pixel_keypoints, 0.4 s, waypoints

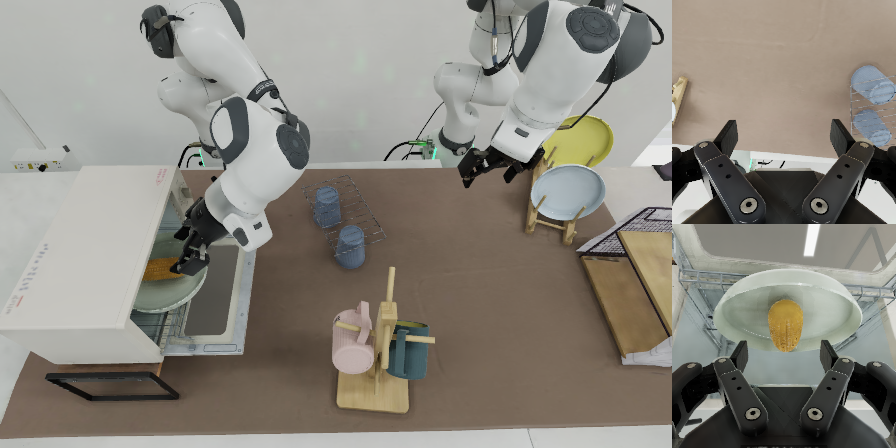R -306 57 731, -71 50 50, 14 79 -60, 74. L 309 -86 785, -6 48 88, -98 12 -13, 88. Camera 916, 1 -61 -80

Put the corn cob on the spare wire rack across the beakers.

R377500503346516505340579500 L675381500624442500672434500
